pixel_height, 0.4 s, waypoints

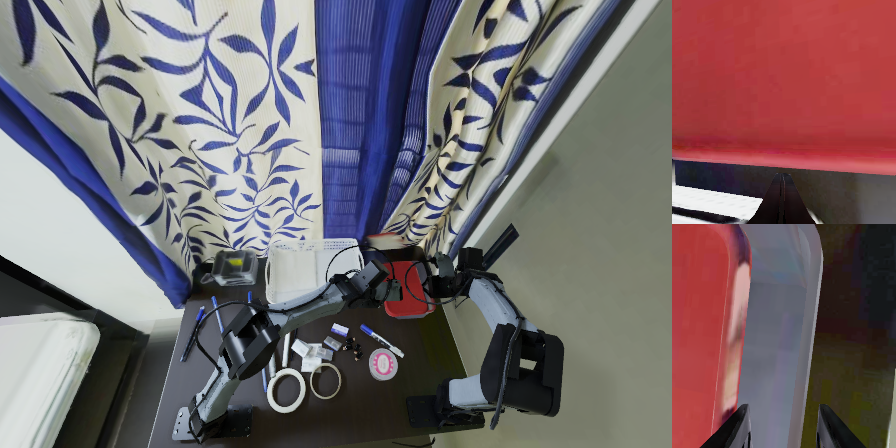R 305 811 389, -30 87 40, 95 24 19, 34. L 130 807 380, 43 79 43, 4 46 -89, 0. Camera 901, 0 78 63, 100 0 0

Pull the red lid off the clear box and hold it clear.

R430285093503501498501 L374289093499499502500
